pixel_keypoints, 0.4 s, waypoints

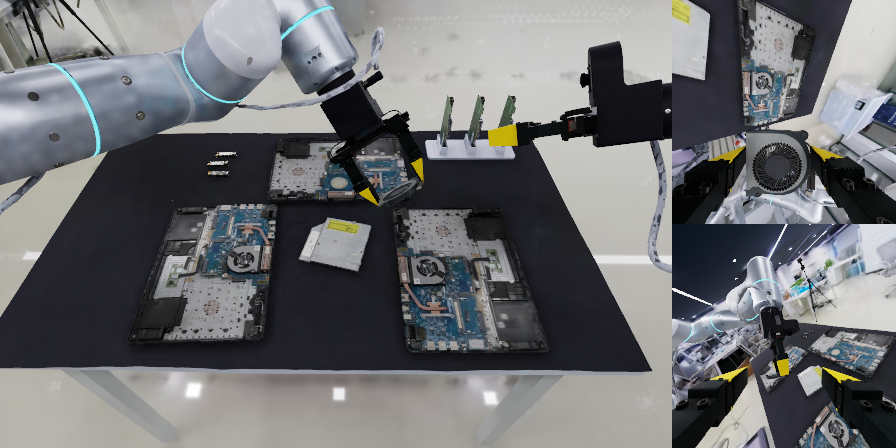R 227 -118 537, -87 6 50, 47 -22 85, 84. L 94 -59 614, 53 83 19, 83 -45 -34, 69. Camera 679, -3 -67 -74

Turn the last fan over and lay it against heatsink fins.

R771384513663369492669383507 L539303502607371472582407445
